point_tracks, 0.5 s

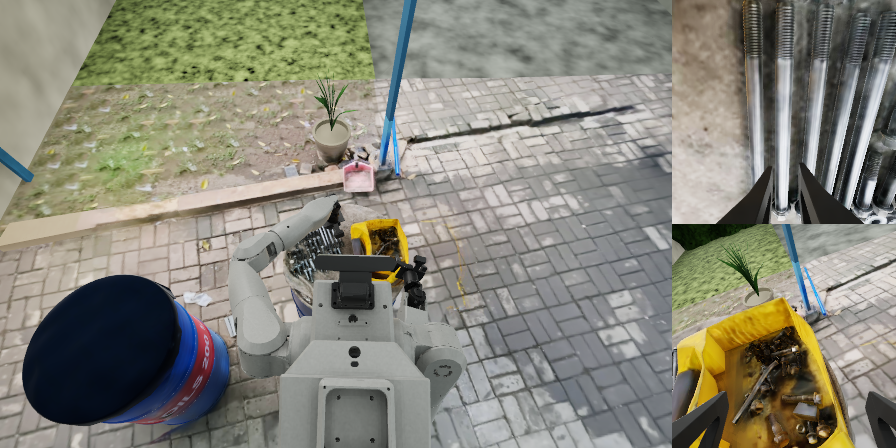R 298 150 1425, 2 -62 78, 95 26 18, 89. L -18 18 1639, -1 50 87, -93 31 -19, 17. Camera 1460, 1 -50 -86
0: (411.0, 281.1, 1.331)
1: (394.9, 256.5, 1.415)
2: (418.5, 262.8, 1.435)
10: (332.2, 214.6, 1.536)
11: (328.7, 228.8, 1.636)
12: (335.8, 226.4, 1.643)

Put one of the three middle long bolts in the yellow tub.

10: (332.3, 215.6, 1.542)
11: (328.9, 229.7, 1.643)
12: (336.3, 227.3, 1.650)
